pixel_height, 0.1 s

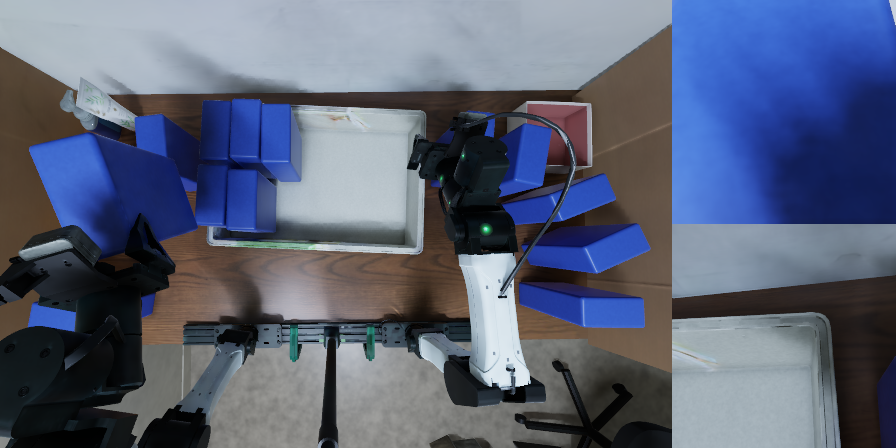R 218 563 205, 0 62 78, 99 9 -6, 92. L -291 357 10, -33 39 86, 94 11 31, 68. Camera 867, 0 100 6, 100 0 0

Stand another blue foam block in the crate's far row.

R458146289497500494501 L129238527507505497488
